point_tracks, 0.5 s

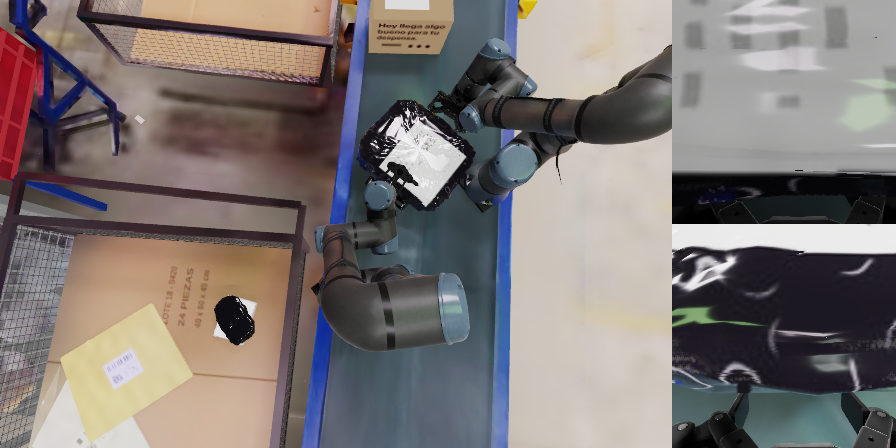R 354 -323 1313, -30 52 80, -79 -61 10, 88. L 176 -105 1281, 23 -11 97, 79 61 -12, 87. Camera 1662, 0 -17 -99
0: (459.1, 102.2, 1.217)
1: (452.4, 138.7, 1.307)
2: (426.8, 120.3, 1.318)
10: (385.0, 193.5, 1.165)
11: (401.7, 202.0, 1.275)
12: (375.9, 182.9, 1.288)

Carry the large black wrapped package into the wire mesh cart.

0: (462.9, 96.1, 1.177)
1: (455.7, 134.1, 1.268)
2: (429.2, 115.2, 1.279)
10: (387.1, 189.6, 1.125)
11: (404.2, 198.5, 1.235)
12: (377.5, 178.7, 1.247)
